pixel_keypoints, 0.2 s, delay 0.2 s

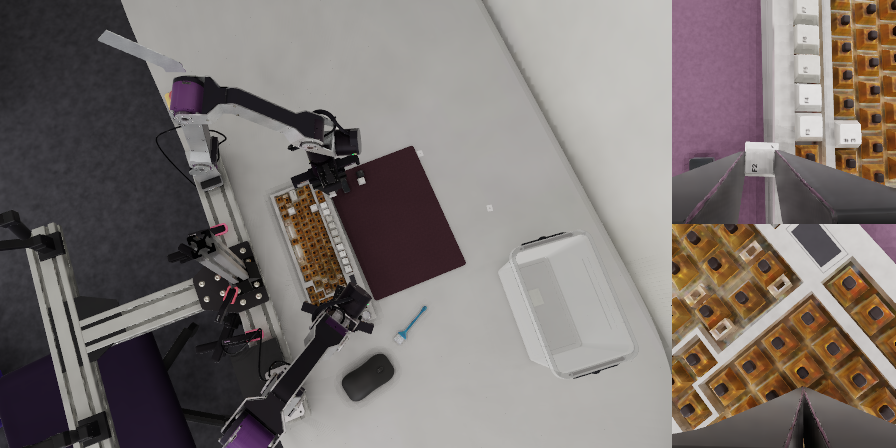R 10 209 1150, 8 -1 100, 95 31 -7, 0. L -11 -85 1190, 17 52 84, -93 36 -3, 14. Camera 1201, 0 -24 -97

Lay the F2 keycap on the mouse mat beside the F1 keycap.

L526394531525441527533438528
